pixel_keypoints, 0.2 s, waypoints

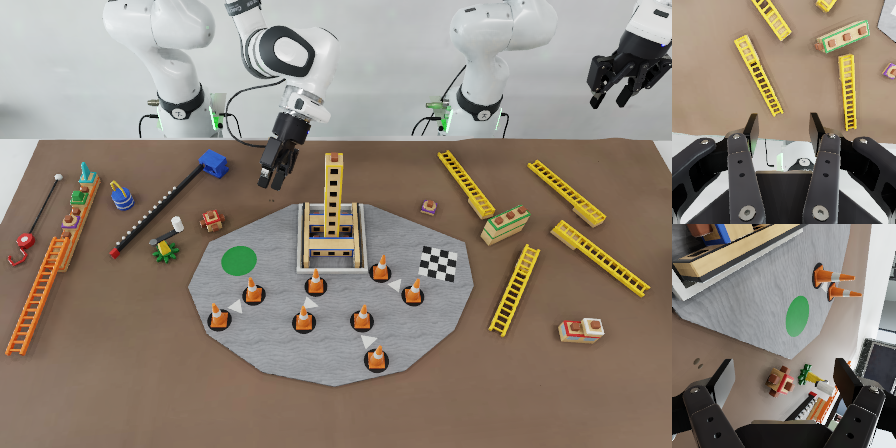R -147 -77 1044, -37 93 8, -19 1 -98, 87. L 511 -231 900, -3 59 81, -99 6 -9, 50. Camera 890, 3 -59 -81

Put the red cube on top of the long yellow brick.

R448373484425441500421455496 L806234500755318500787316500
